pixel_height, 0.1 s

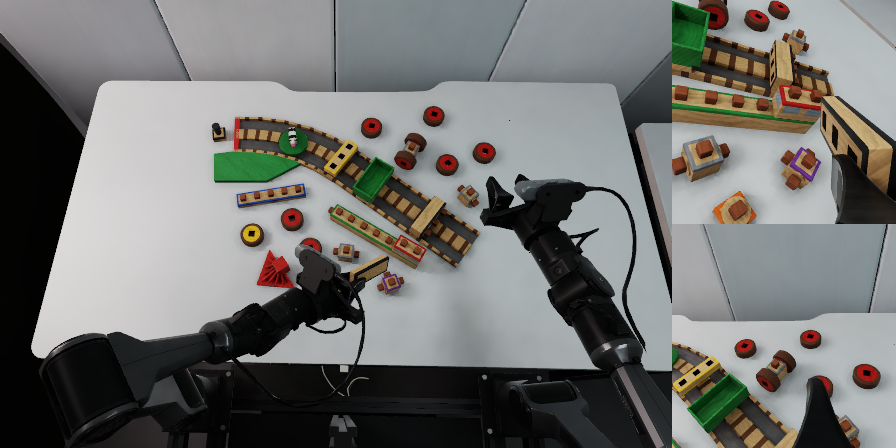R 284 671 338, -18 35 92, 98 15 14, 47. L 33 790 202, 69 53 50, 72 -39 -58, 15. Camera 954, 0 93 37, 100 0 0

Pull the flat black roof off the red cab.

R515182293479531541499 L355274165492490490485
